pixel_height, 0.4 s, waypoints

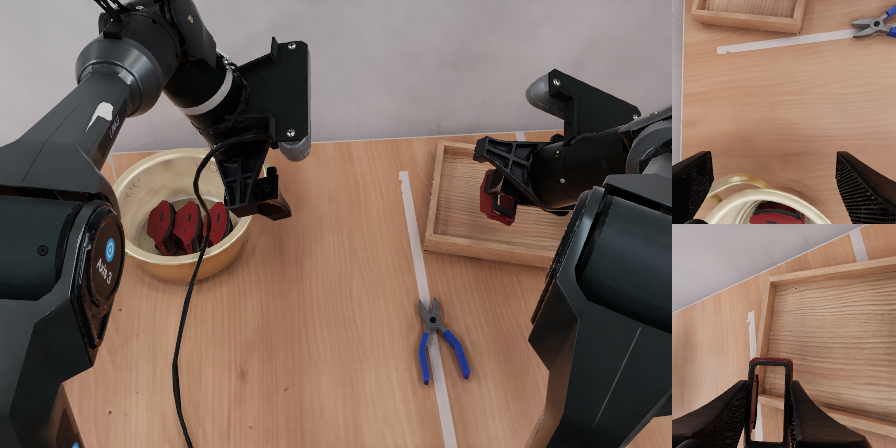R 182 607 518, -37 78 50, 89 46 -6, 29. L -59 578 508, 38 92 13, 3 13 -99, 82. Camera 713, 0 79 61, 100 0 0

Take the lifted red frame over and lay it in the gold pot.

R475179124508493519493 L346170153501505474501
